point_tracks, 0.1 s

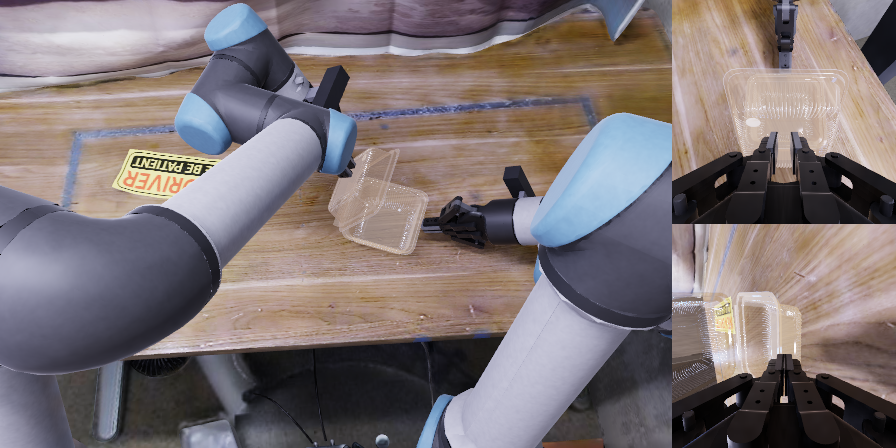R 169 2 1047, -80 4 59, 51 56 65, 1. L 12 -97 977, 52 56 65, -30 83 -47, 13. Camera 965, -1 -49 -87
0: (499.9, 222.3, 0.976)
1: (430.7, 221.9, 1.040)
2: (435.7, 228.7, 1.054)
10: (302.4, 114.0, 0.899)
11: (340.4, 172.3, 0.969)
12: (346.5, 156.4, 0.984)

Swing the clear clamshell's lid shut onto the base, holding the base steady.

0: (494.7, 220.5, 0.976)
1: (425.9, 220.3, 1.041)
2: (430.8, 226.8, 1.054)
10: (302.2, 112.3, 0.896)
11: (340.2, 170.7, 0.967)
12: (346.3, 154.6, 0.982)
